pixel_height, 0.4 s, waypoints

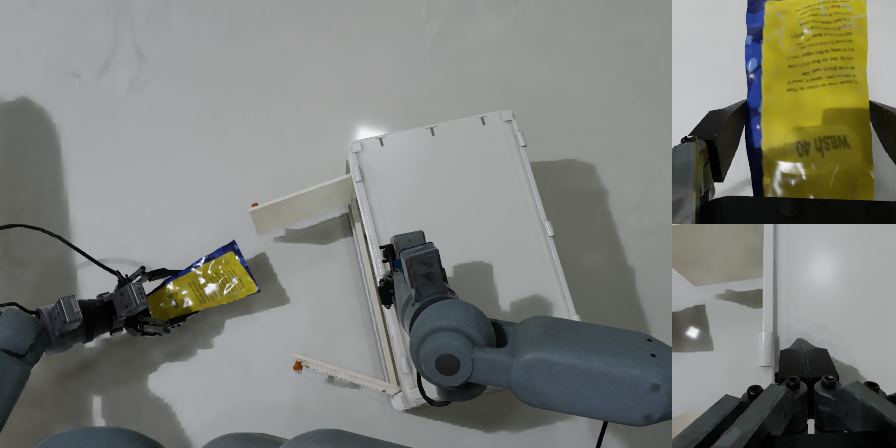R 88 1180 234, -13 87 48, 96 0 26, 0. L -252 1394 226, 78 53 34, 40 -2 -91, 75. Camera 1463, 0 97 24, 100 0 0

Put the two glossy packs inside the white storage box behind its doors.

R399270272497500499500 L278303069503528494460
